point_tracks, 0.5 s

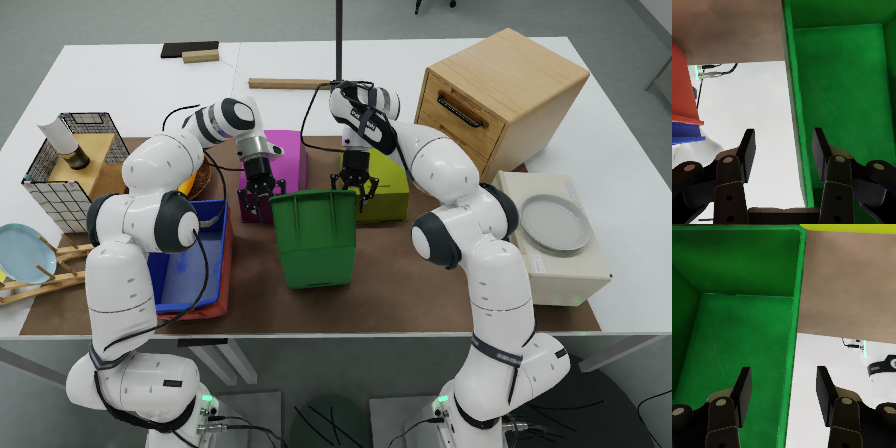R 44 -43 1113, -9 98 15, 99 7 11, 51. L -188 -20 1098, 24 97 -9, 97 -24 1, 49. Camera 1078, 0 -56 -83
0: (355.5, 166.4, 1.095)
1: (339.1, 207.8, 1.109)
2: (363.6, 209.8, 1.117)
10: (259.3, 175.9, 1.108)
11: (280.8, 213.8, 1.098)
12: (256.9, 219.7, 1.097)

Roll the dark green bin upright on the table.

0: (352.7, 167.8, 1.089)
1: (340.0, 210.9, 1.101)
2: (365.0, 210.9, 1.103)
10: (268.3, 176.8, 1.109)
11: (287.4, 216.1, 1.098)
12: (262.6, 220.2, 1.091)
